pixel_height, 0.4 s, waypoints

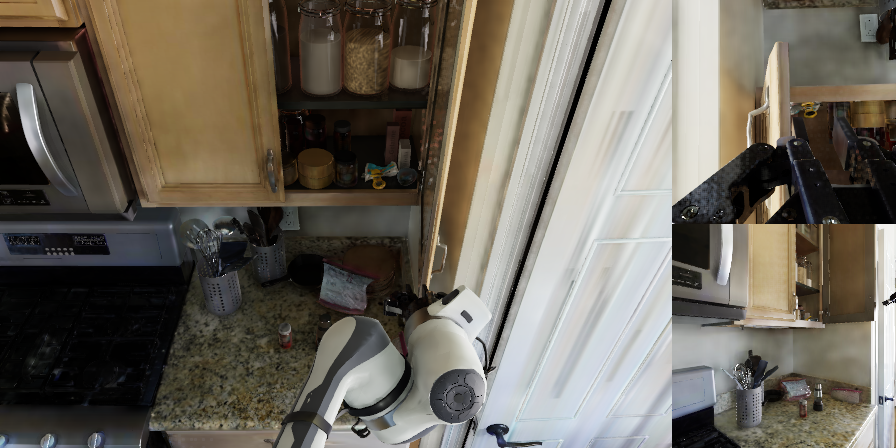R 147 697 636, 1 45 89, -100 -3 3, 26. Camera 1290, 0 64 77, 100 0 0

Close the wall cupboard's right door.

R456274609504485496501
